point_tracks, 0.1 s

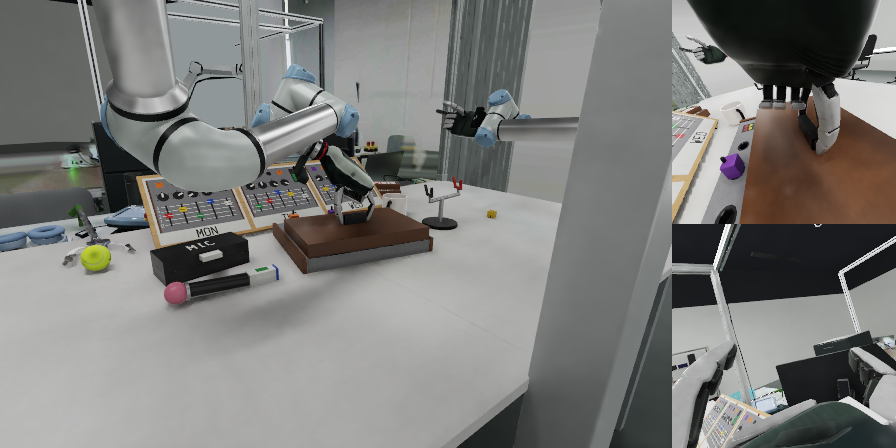R 475 -520 1621, -92 -38 -3, -2 -4 100, 94, tips 37 78 213, 34 190 206, 11 102 144, -14 105 142, -31 108 141. L 49 -18 1051, 0 95 31, 92 -12 36, 69, tips -35 79 218, -36 163 216, -14 98 148, 10 103 143, 26 109 141. Camera 398, 0 -95 -31
0: (465.9, 119.0, 1.625)
1: (445.7, 104.8, 1.564)
2: (437.7, 112.0, 1.678)
3: (0.037, 0.078, 0.213)
4: (0.034, 0.190, 0.206)
5: (0.011, 0.102, 0.144)
6: (-0.014, 0.105, 0.142)
7: (-0.031, 0.108, 0.141)
10: (353.4, 177.0, 1.014)
11: (366.5, 216.0, 1.067)
12: (338.8, 219.6, 1.035)
13: (-0.035, 0.079, 0.218)
14: (-0.036, 0.163, 0.216)
15: (-0.014, 0.098, 0.148)
16: (0.010, 0.103, 0.143)
17: (0.026, 0.109, 0.141)

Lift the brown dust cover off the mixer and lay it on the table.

10: (353.1, 172.4, 1.009)
11: (359.4, 212.6, 1.055)
12: (345.7, 214.3, 1.039)
